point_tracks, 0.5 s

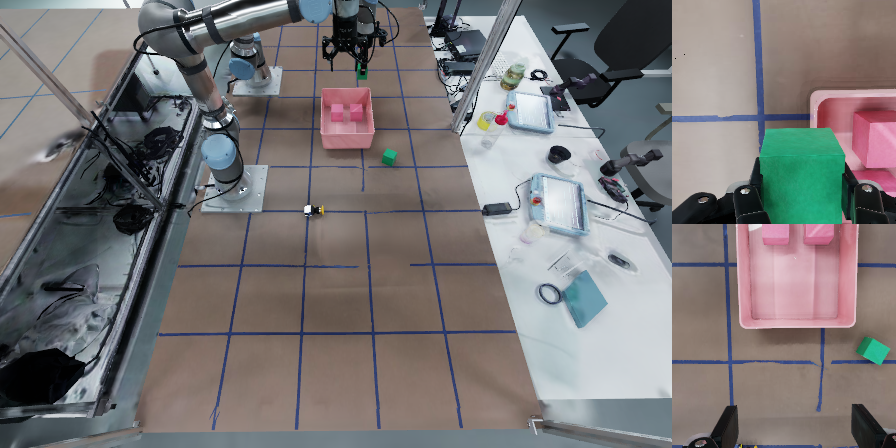R 27 -529 981, 0 49 87, 100 -1 1, 78. L 126 -734 1365, 0 49 87, 0 87 -49, 47. Camera 1012, 0 -49 -87
0: (345.1, 31.3, 0.876)
1: (329.6, 69.2, 0.980)
2: (358.4, 69.1, 0.981)
10: (364.7, 43.2, 1.261)
11: (362.9, 73.8, 1.348)
12: (362.3, 65.2, 1.382)

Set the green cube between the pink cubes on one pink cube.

0: (345.1, 31.3, 0.876)
1: (329.7, 69.2, 0.980)
2: (358.4, 69.1, 0.981)
10: (337.6, 74.4, 1.257)
11: (337.5, 100.3, 1.355)
12: (337.5, 96.5, 1.368)
